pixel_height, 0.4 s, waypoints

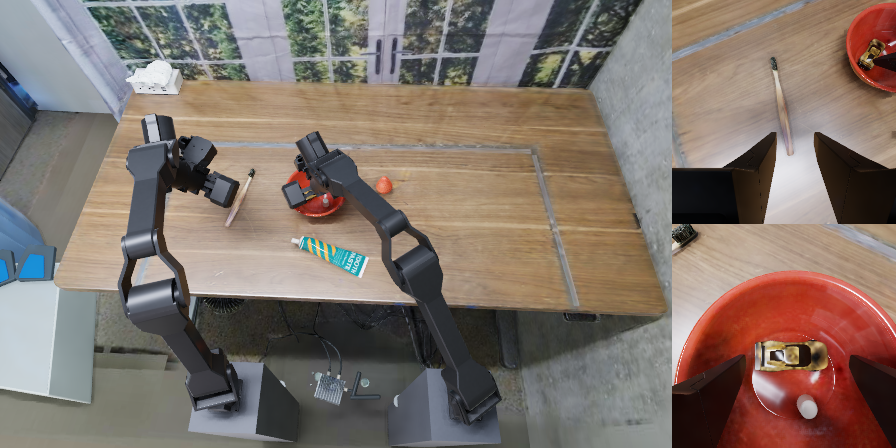R -64 879 604, -22 86 46, 89 -1 45, 78. L -290 767 538, 22 87 45, 89 0 -46, 28. Camera 934, -1 87 49, 100 1 0

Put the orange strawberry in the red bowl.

R339181097498511500491 L215184167499500500501
